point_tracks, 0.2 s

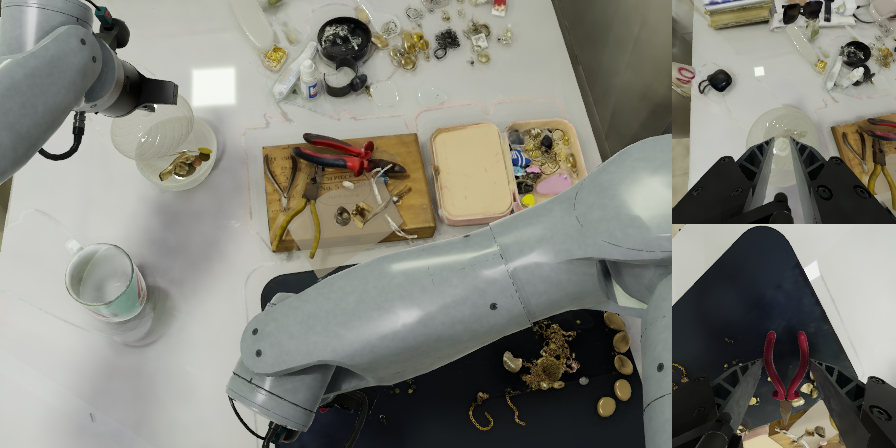R -16 187 777, 8 28 96, -90 -39 19, 49. L -253 -152 842, 5 1 100, 99 9 -5, 18. Camera 830, 0 -43 -90
0: (311.1, 372.8, 0.662)
1: (348.5, 391.7, 0.770)
2: (297.0, 366.5, 0.783)
10: (105.6, 87.7, 0.722)
11: (156.8, 108.9, 0.841)
12: (128.5, 106.5, 0.842)

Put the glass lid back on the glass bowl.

0: (311.4, 373.0, 0.662)
1: (332.9, 384.0, 0.774)
2: (312.5, 374.1, 0.780)
10: (125.7, 100.5, 0.749)
11: (166.2, 119.0, 0.869)
12: (151.7, 117.7, 0.870)
